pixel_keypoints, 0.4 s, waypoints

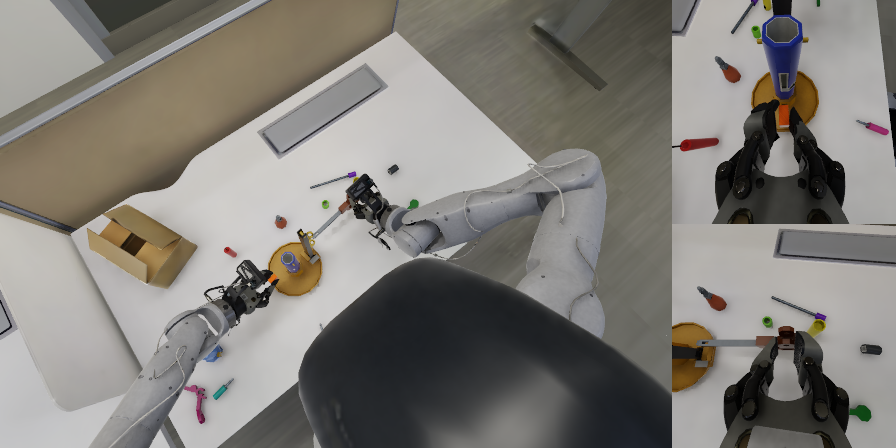R 54 -78 954, -59 -41 69, 71 -68 21, 22. L -174 152 887, 59 -40 70, 70 68 -20, 12. Camera 1007, 0 -30 -95

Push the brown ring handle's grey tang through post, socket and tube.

R546497522515477520521469516 L406616516443583513438576510
